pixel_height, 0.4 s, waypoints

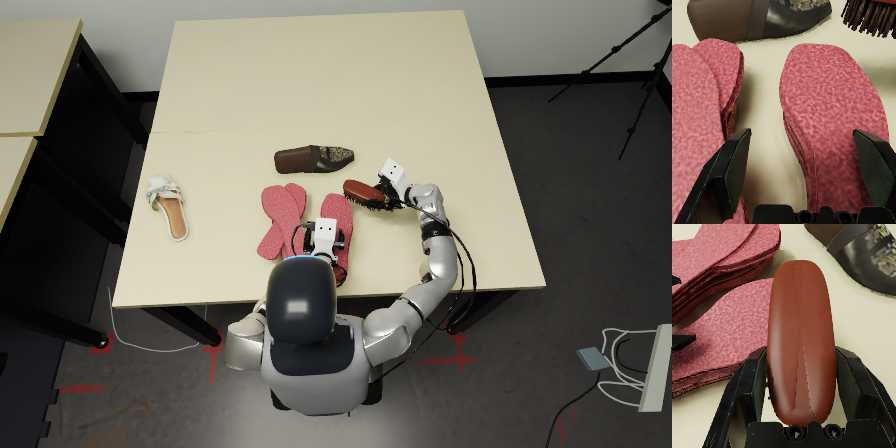R 83 885 539, -74 56 38, 48 2 88, 43. L -39 929 459, 3 45 89, 99 8 -8, 69. Camera 1031, -1 89 46, 100 1 0

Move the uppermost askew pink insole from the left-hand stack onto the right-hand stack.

R387204145500494496457 L305226102502481493501
